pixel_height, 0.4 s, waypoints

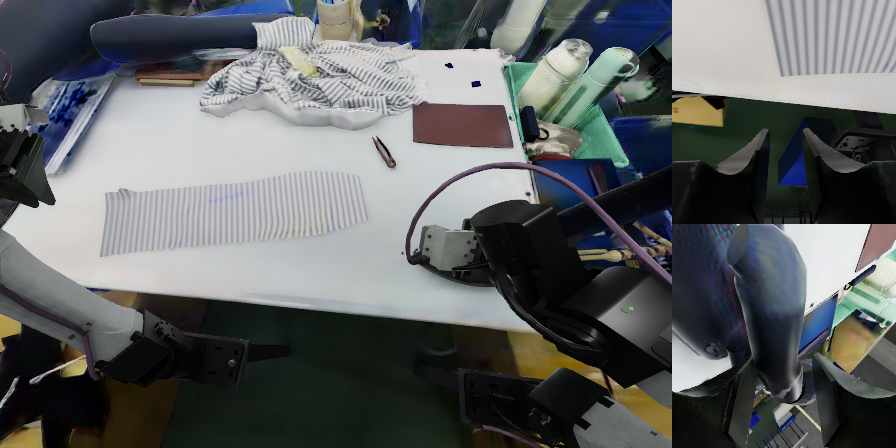R 258 435 162, 14 75 65, 10 -67 74, 44. L -564 394 248, 1 100 -1, 100 -1 10, 27. Camera 548, -5 91 42, 100 5 0

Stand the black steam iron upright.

R492248093487498505498 L039197155500501500501
